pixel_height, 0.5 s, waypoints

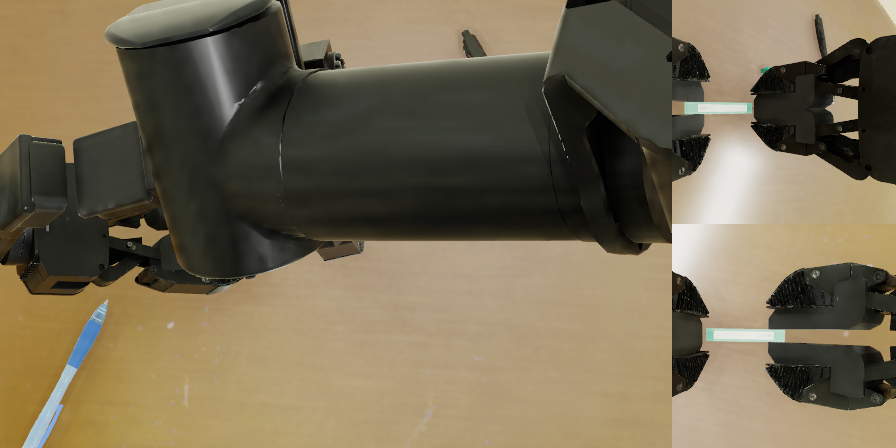R -147 827 227, 0 100 1, -15 -1 99, 0. L -221 830 218, 79 61 10, 12 1 -99, 10. Camera 846, -17 95 25, 98 18 0

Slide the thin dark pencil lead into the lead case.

R343215019500500500515 L243233015500500500496
